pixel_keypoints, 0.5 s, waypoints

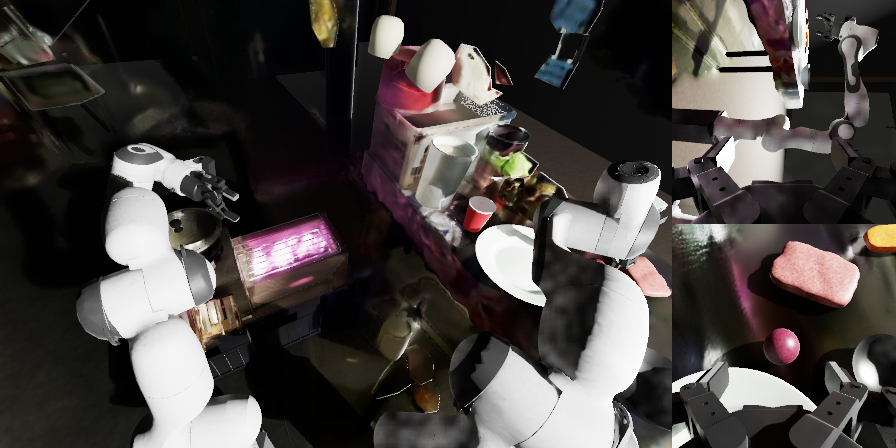R 685 72 790, 45 51 73, 30 69 -66, 85. L -277 -43 840, 87 48 -11, 23 -60 -77, 85. Camera 1114, 3 -70 -71

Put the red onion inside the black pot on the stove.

R774505507748518507783563507 L364445505399454502400492500
